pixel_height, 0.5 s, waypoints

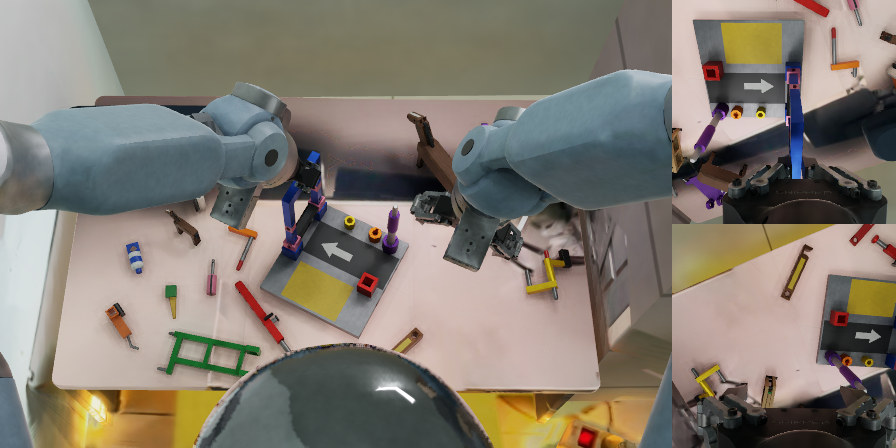R 162 1030 475, -2 98 20, -91 -10 39, 99. L -43 1034 573, 20 91 37, -88 0 47, 12. Camera 1215, 0 90 43, 100 0 0

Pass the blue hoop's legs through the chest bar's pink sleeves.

R458238185500500500501 L305180169500500500488
